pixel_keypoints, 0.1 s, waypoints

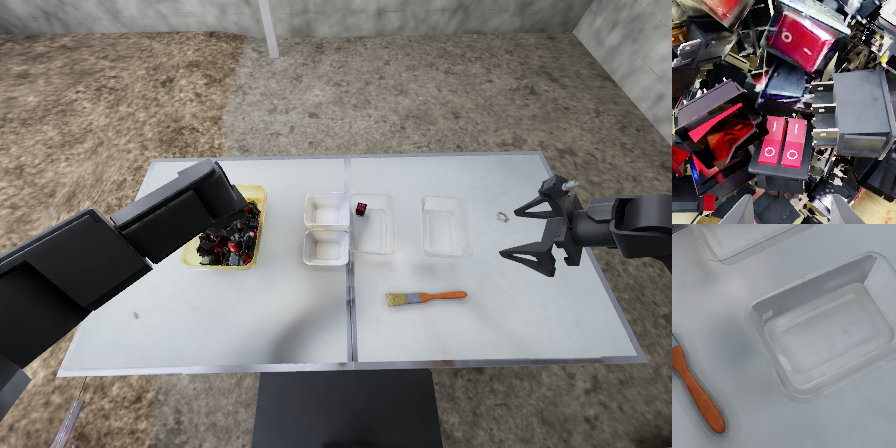R 330 16 501, -54 9 84, 53 -73 42, 99. L -242 8 624, -4 51 86, 78 -52 34, 32. Base. Camera 640, -1 -49 -87

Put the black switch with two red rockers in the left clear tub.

R765506500669548503685479497 L377459500407496502383515499 B500500500
